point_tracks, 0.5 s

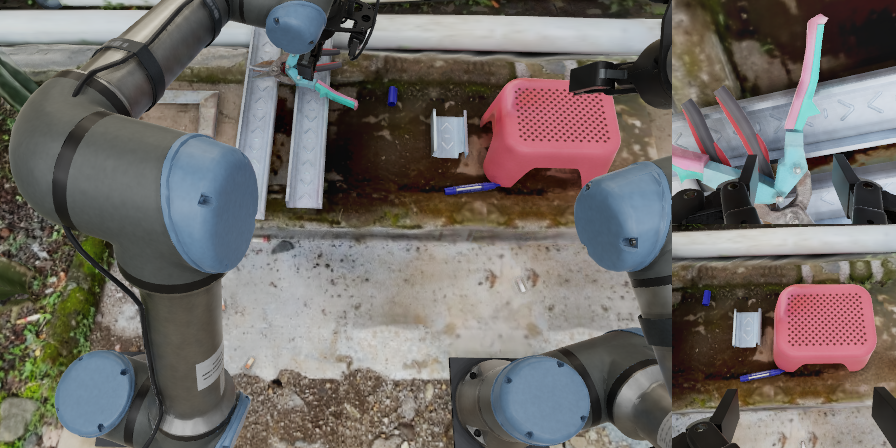R 353 -173 662, 2 -12 99, 100 4 -2, 88. L -46 -313 1019, -10 31 95, -27 91 -32, 52. Camera 973, -1 -36 -93
0: (670.7, 73.0, 0.543)
1: (570.2, 87.3, 0.663)
2: (655.2, 90.0, 0.661)
10: (316.1, 23.3, 0.906)
11: (307.0, 79.5, 1.008)
12: (317.6, 49.8, 1.031)

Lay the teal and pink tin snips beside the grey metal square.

10: (317.6, 35.3, 0.933)
11: (309.0, 84.7, 1.038)
12: (316.2, 63.5, 1.055)
